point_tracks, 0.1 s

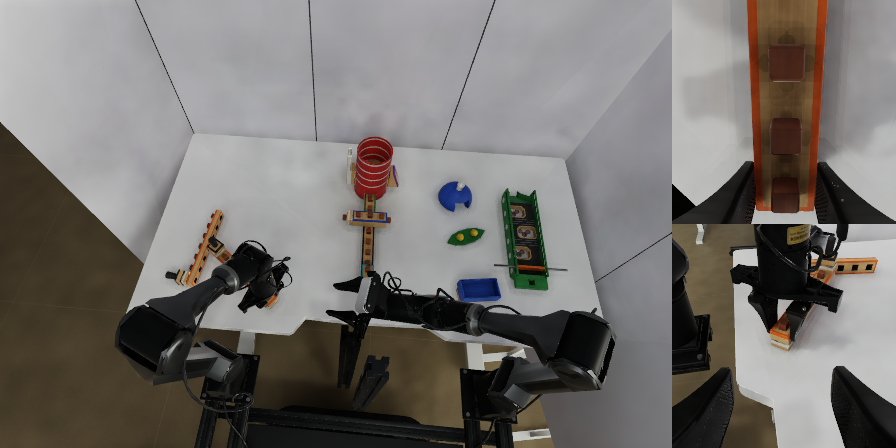R 0 166 877, -90 -2 44, 26 -84 48, 54. L -169 183 1000, -1 49 87, 67 -65 37, 31. Camera 993, 1 -49 -87
0: (388.2, 305.9, 0.824)
1: (331.4, 315.8, 0.859)
2: (340.1, 284.1, 0.895)
10: (260.5, 279.4, 0.895)
11: (275.5, 289.9, 1.010)
12: (260.5, 304.5, 0.991)

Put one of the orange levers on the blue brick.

0: (388.5, 304.9, 0.824)
1: (331.6, 315.1, 0.859)
2: (340.3, 282.9, 0.894)
10: (260.5, 279.4, 0.895)
11: (271.0, 294.3, 1.004)
12: (265.2, 300.0, 0.996)
